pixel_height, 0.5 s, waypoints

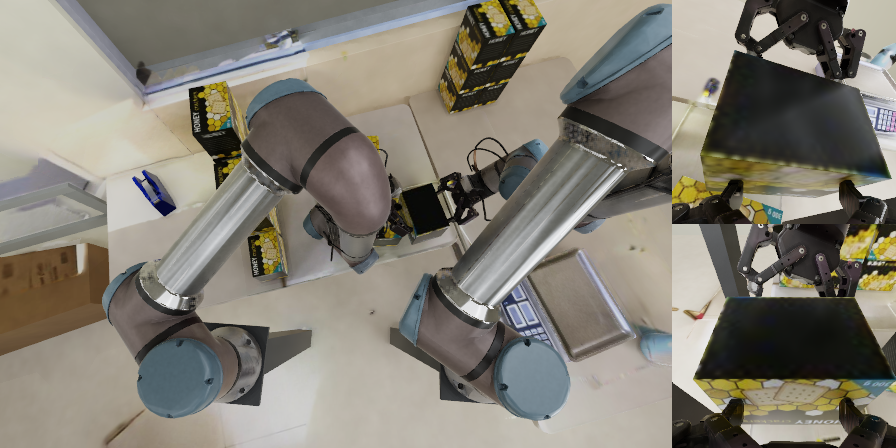R 278 951 334, -60 78 -18, -27 1 96, 88. L 176 957 301, 67 74 -9, 25 -34 -91, 88. Camera 1175, -4 96 29, 100 4 0

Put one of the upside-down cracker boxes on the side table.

R449206215499500501500 L420216211500501499500
